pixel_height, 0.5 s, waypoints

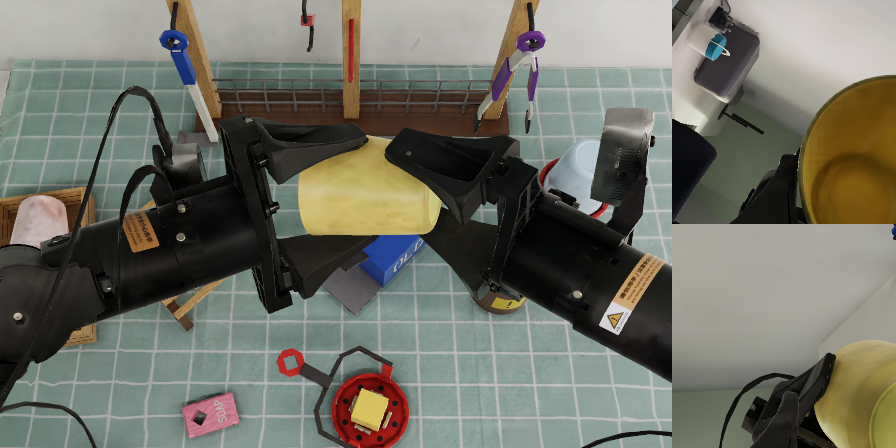R 50 411 213, -77 22 60, 21 97 -9, 82. L 1 428 224, 89 14 42, -10 -86 51, 72. Camera 862, -2 91 41, 100 2 0

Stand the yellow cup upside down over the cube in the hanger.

R421191446500500501501 L349186434500500500488
